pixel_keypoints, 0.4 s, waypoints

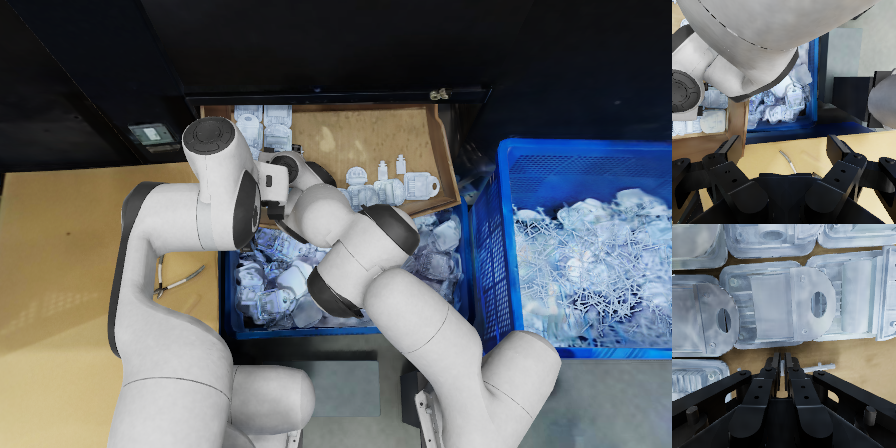R -120 -175 1405, 0 -16 99, 13 -98 -15, 4. L -163 -2 926, 2 36 93, 1 93 -36, 85. Camera 1622, -1 -35 -94

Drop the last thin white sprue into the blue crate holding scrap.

R456415473459417475460410476
